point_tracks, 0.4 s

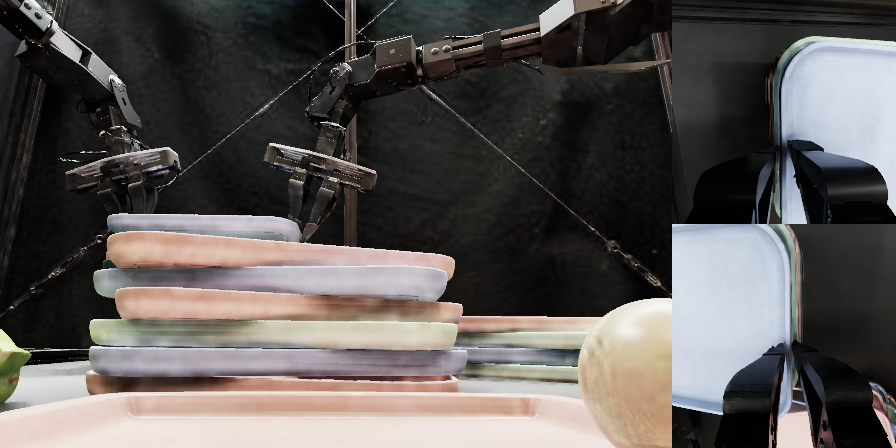R -48 14 583, -29 95 -6, 95 28 -14, 5. L -279 14 615, 27 96 -12, 96 -27 2, 5. Camera 36, 1 -97 26
0: (326.6, 148.6, 0.591)
1: (290.8, 231.9, 0.585)
2: (308.3, 237.3, 0.581)
10: (116.9, 153.1, 0.630)
11: (143.6, 231.6, 0.615)
12: (126.3, 236.4, 0.615)

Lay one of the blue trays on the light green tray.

0: (327.9, 145.3, 0.595)
1: (293.4, 228.3, 0.591)
2: (307.4, 232.7, 0.588)
10: (117.1, 153.8, 0.631)
11: (142.2, 232.5, 0.616)
12: (128.2, 236.4, 0.615)
